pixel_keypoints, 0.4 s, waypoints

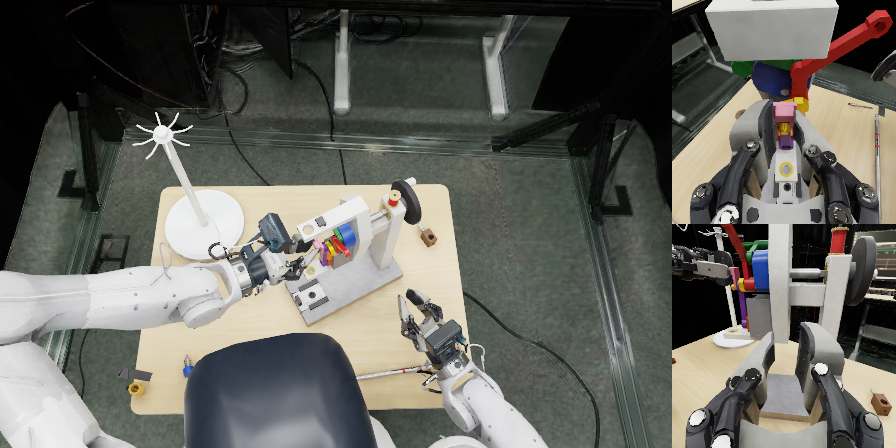R 139 144 1044, -54 -84 8, 82 -50 26, 18. L -44 47 1034, 86 -34 39, 48 79 -38, 15. Camera 1255, 2 -44 -90

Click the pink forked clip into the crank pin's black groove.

R601683501560615500577598502 L424567496480544509475532504
